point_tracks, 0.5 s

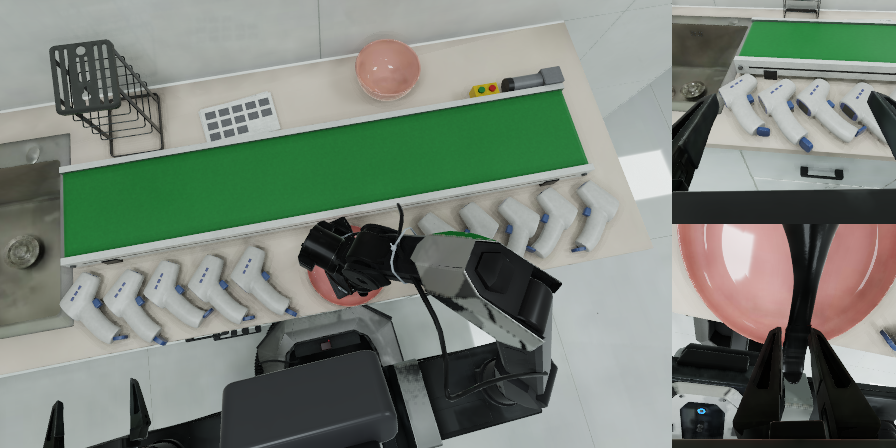R 39 102 775, -1 19 98, 90 -42 9, 15. L -359 264 605, -28 -86 42, 96 -27 7, 106. Camera 855, 0 -25 -97
0: (361.0, 272.2, 0.657)
1: (348.4, 280.9, 0.773)
2: (364.6, 273.1, 0.776)
10: (98.8, 491.8, 0.554)
11: (138.3, 387.7, 0.609)
12: (54.1, 413.1, 0.600)

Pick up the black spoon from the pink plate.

0: (354.4, 283.9, 0.696)
1: (347.3, 287.7, 0.813)
2: (357.1, 285.9, 0.814)
10: (98.7, 491.9, 0.554)
11: (138.3, 387.8, 0.609)
12: (54.0, 413.1, 0.600)
